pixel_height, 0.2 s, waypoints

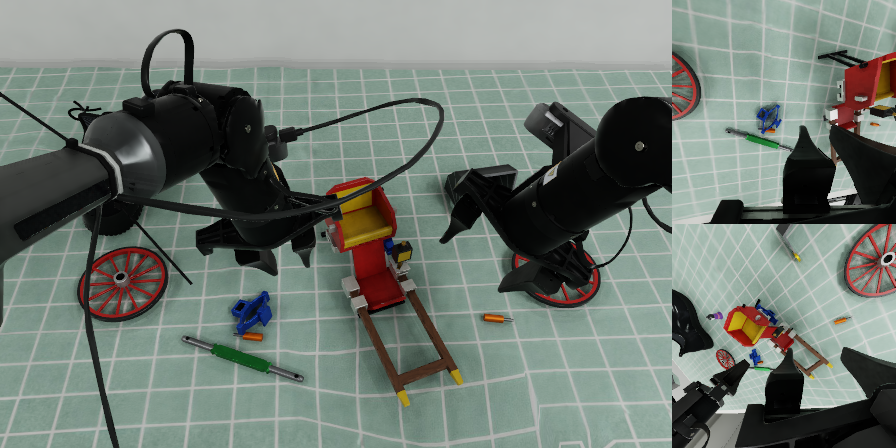R 151 443 320, -33 92 22, 77 40 -50, 70. L -50 473 338, 20 97 11, 96 -21 15, 30. Camera 577, 0 77 63, 100 -1 0

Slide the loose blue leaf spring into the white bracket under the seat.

R463241137516481488505 L274262097495476501501
